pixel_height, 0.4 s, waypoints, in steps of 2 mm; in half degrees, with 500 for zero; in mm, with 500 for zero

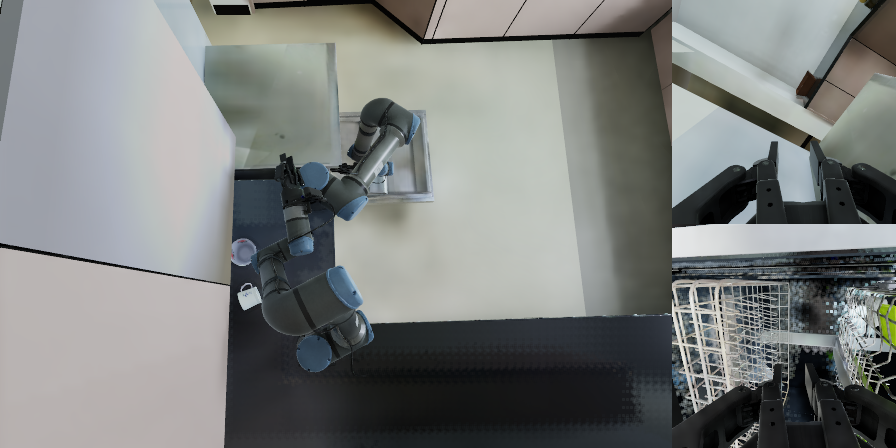R -17 2021 702, -98 20 5, -20 -98 -2, 24. L -164 1239 468, -18 1 98, 49 87 8, 32. Camera 2418, 0 98 20, 100 0 0

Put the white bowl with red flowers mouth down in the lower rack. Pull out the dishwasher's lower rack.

R331179153501507489501 L287159589500500500501
